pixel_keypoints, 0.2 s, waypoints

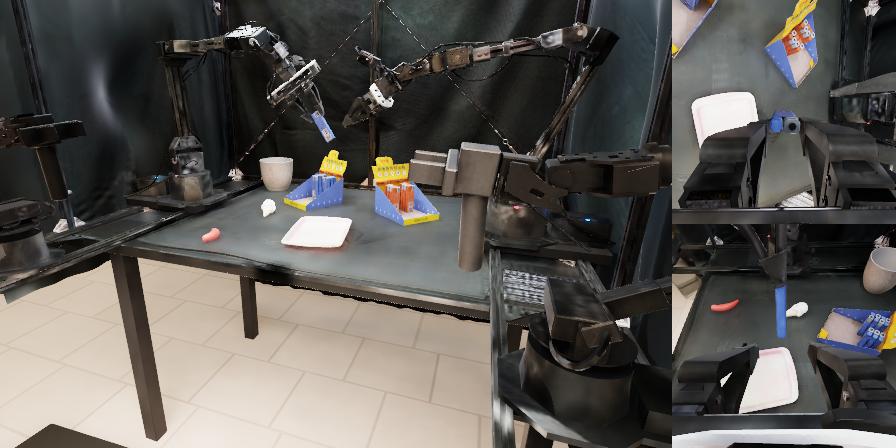R 36 -259 998, -78 45 44, 34 -29 90, 45. L -52 -281 1017, 60 69 40, 79 -45 -42, 24. Camera 350, 0 -95 -32

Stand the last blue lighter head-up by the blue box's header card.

R553308503510352500519349507 L455290527485345534479350525
